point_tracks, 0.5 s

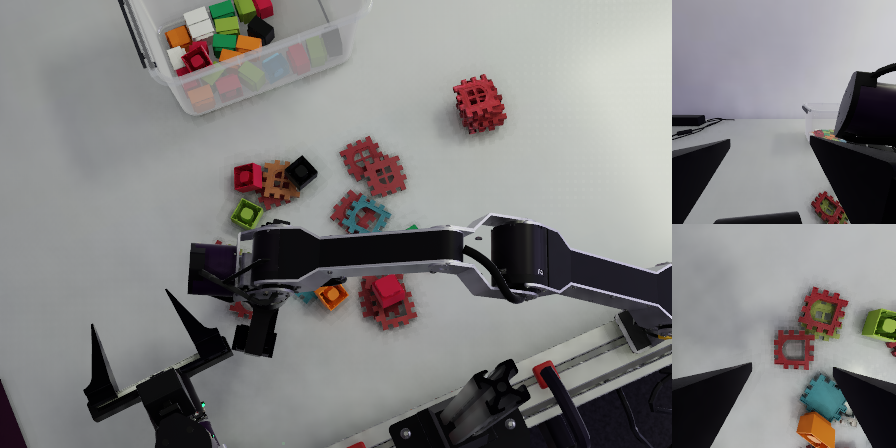R -92 94 1359, -14 21 97, 20 -95 24, 88. L -229 105 1202, -45 -84 31, 89 -43 14, 88. Camera 1381, 0 -27 -96
0: (271.3, 282.5, 1.243)
1: (254.6, 339.0, 1.346)
2: (272.6, 257.2, 1.372)
10: (176.2, 411.9, 1.165)
11: (176.5, 295.9, 1.209)
12: (88.7, 338.3, 1.194)

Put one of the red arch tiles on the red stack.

0: (271.0, 280.6, 1.241)
1: (252.7, 337.0, 1.344)
2: (271.2, 255.2, 1.370)
